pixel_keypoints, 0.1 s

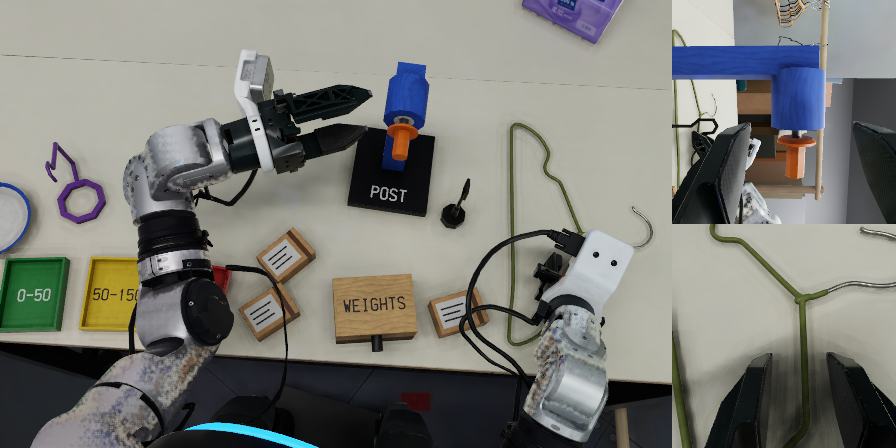R 283 49 733, 32 -43 84, 90 43 -12, 31. L 22 -107 588, 95 -28 12, 1 -36 -93, 59. Camera 712, 0 -35 -94

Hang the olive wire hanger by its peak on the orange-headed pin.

R732644502725557499740567504 L404386500524301496521369503
